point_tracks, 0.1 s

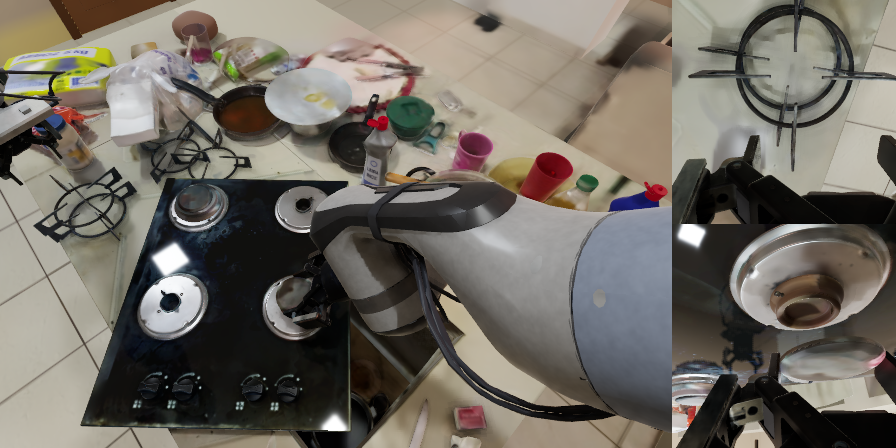R -78 131 671, -69 34 64, -16 79 -59, 74. L -646 -117 796, 0 57 82, -55 69 -48, 88. Camera 764, 0 -54 -84
0: (339.0, 279.1, 0.595)
1: (299.0, 272.7, 0.699)
2: (287.5, 318.9, 0.643)
10: (-0.7, 127.4, 0.697)
11: (17.0, 186.3, 0.770)
12: (63.2, 155.8, 0.822)

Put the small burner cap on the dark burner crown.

0: (335.3, 275.1, 0.607)
1: (294.8, 271.1, 0.706)
2: (285.4, 311.7, 0.658)
10: (-0.8, 127.5, 0.697)
11: (17.0, 186.3, 0.770)
12: (63.2, 155.7, 0.822)
